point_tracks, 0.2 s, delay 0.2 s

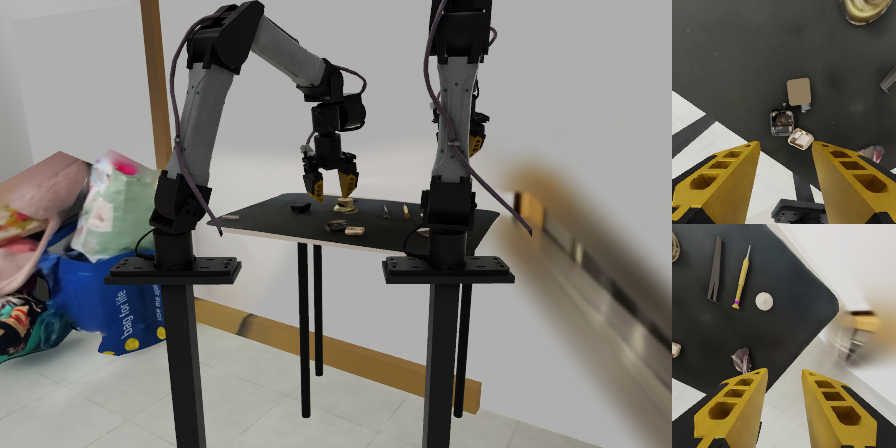R 277 -156 1128, 7 88 48, 96 -18 19, 34. L -9 -63 1103, 8 94 33, 91 -20 35, 52. Camera 312, 0 -96 -27
0: (462.1, 101.4, 1.071)
1: (448.5, 156.3, 1.123)
2: (470.3, 152.6, 1.133)
10: (327.6, 140.9, 1.063)
11: (346.8, 192.4, 1.116)
12: (316.9, 198.2, 1.091)

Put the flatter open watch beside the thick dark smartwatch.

0: (462.1, 101.5, 1.071)
1: (448.3, 156.3, 1.123)
2: (470.4, 152.6, 1.134)
10: (332.3, 148.8, 1.064)
11: (349.4, 200.5, 1.116)
12: (320.5, 206.0, 1.086)
